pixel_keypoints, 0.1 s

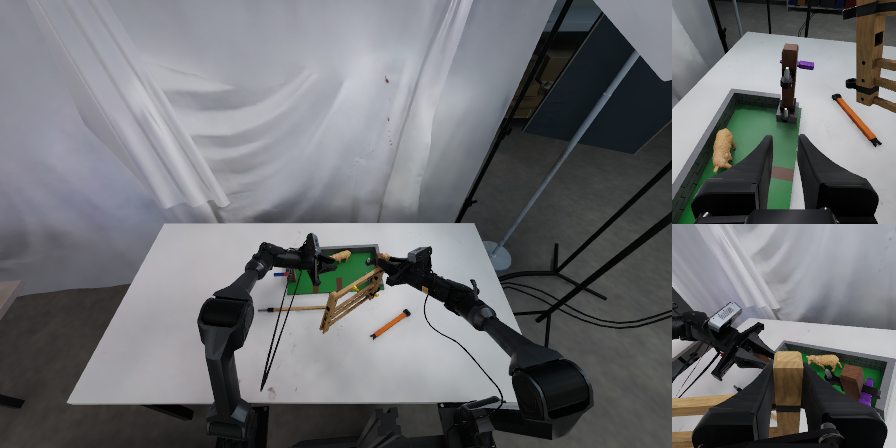R 145 110 833, -71 -32 62, 69 -20 69, 22. L -15 134 939, 85 18 49, 22 73 -64, 22. Camera 967, -1 -66 -75

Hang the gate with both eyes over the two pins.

R578580530542554532545550511 L463554500497566503494554497
